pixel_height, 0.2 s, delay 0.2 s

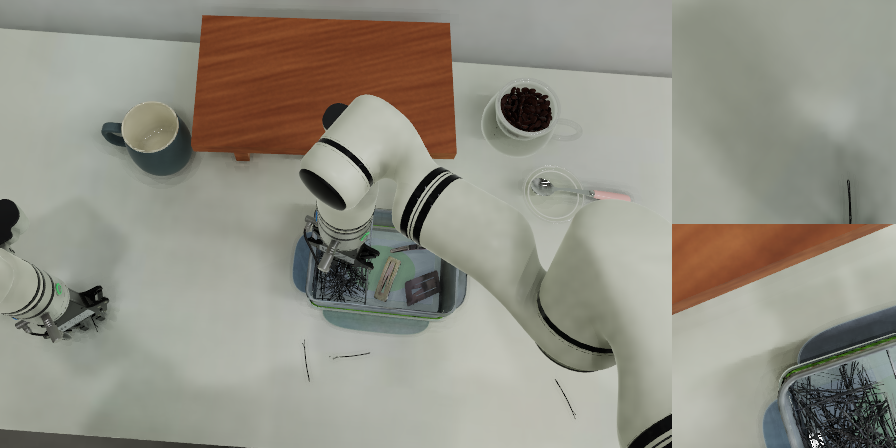R 24 781 196, 0 100 -1, 92 -1 -40, 5. L -319 840 125, 0 100 0, 83 0 55, 17. Camera 851, 2 95 30, 100 -2 0

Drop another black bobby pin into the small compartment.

R362269090501491500514 L090319007500500500485
